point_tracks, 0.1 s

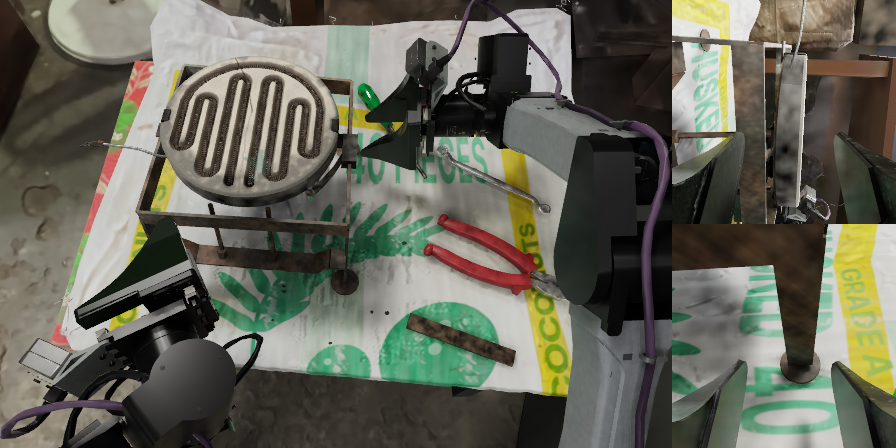R 52 -134 693, -98 -3 18, 11 -88 45, 59. L -167 25 483, -47 -74 48, 1 -54 -84, 62. Camera 621, 2 -45 -89
0: (455.7, 132.5, 0.671)
1: (369.3, 154.8, 0.675)
2: (373.5, 111.9, 0.711)
10: (212.9, 350.6, 0.426)
11: (160.2, 226.6, 0.449)
12: (183.1, 267.0, 0.518)

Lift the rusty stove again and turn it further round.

0: (465.9, 119.5, 0.647)
1: (376.1, 141.8, 0.651)
2: (380.4, 96.5, 0.684)
10: (212.9, 354.6, 0.431)
11: (165.9, 230.9, 0.458)
12: (184.6, 272.8, 0.525)
